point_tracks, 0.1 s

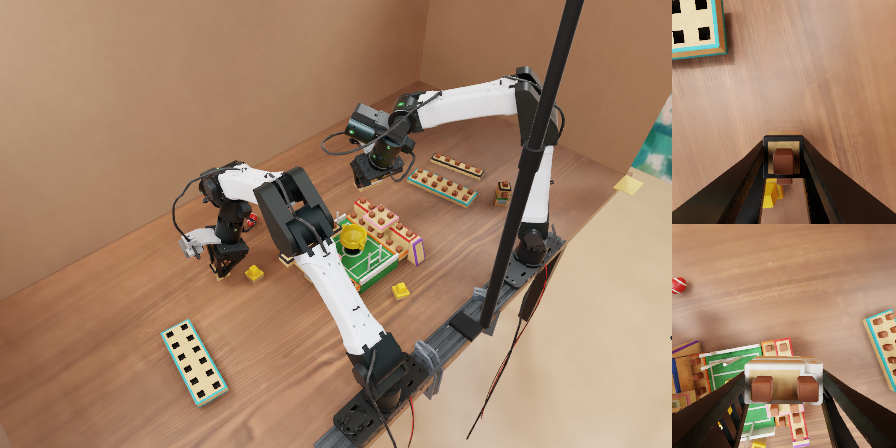R 82 -109 1189, -21 40 89, 85 -38 37, 63. L -267 103 1122, -28 84 46, -54 -54 65, 31. Camera 912, 0 -71 -70
0: (384.3, 153.4, 1.081)
1: (355.4, 185.2, 1.173)
2: (383.5, 173.5, 1.204)
10: (229.4, 225.1, 1.066)
11: (215.6, 262.4, 1.138)
12: (224.1, 275.6, 1.105)

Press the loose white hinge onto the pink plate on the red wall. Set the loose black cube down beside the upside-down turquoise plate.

0: (406.5, 169.6, 1.046)
1: (375.6, 202.7, 1.134)
2: (396.7, 189.6, 1.166)
10: (227.9, 236.0, 1.047)
11: (211.7, 280.8, 1.094)
12: (223.9, 288.4, 1.078)
